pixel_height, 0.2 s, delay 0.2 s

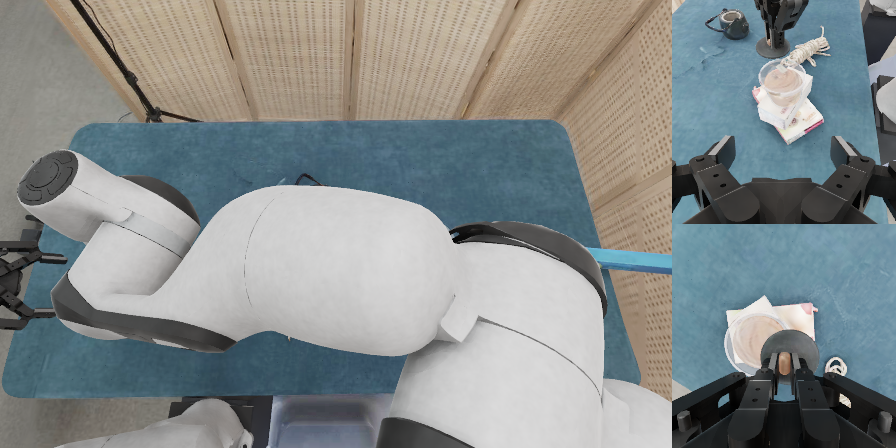R -303 662 187, 0 100 -1, 79 1 62, 10. L -490 639 140, 70 71 12, 17 0 -99, 85. Camera 854, 0 93 37, 100 0 0

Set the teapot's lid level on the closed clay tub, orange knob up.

R159274182500500500490 L060285215500500500501
